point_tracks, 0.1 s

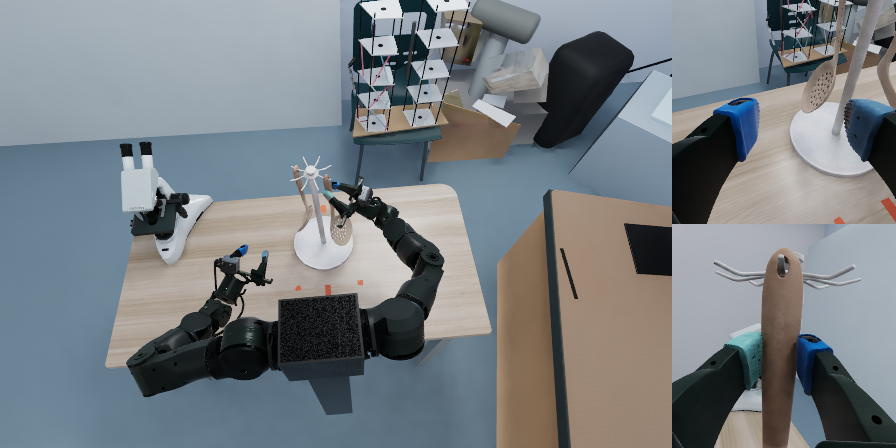R -18 -94 1039, -86 -47 -18, 37 -84 41, 23. L -222 77 1052, 34 -73 59, 94 26 -22, 54. Camera 1219, -2 -49 -87
0: (366.9, 210.6, 1.061)
1: (326.3, 195.8, 1.030)
2: (332.3, 183.1, 1.047)
10: (233.2, 288.4, 0.981)
11: (267.1, 255.7, 1.044)
12: (242.9, 248.3, 1.060)

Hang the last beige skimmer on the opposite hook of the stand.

0: (367.0, 209.9, 1.061)
1: (325.3, 197.7, 1.027)
2: (333.3, 180.5, 1.051)
10: (233.4, 289.0, 0.982)
11: (267.5, 256.5, 1.045)
12: (243.1, 249.0, 1.061)
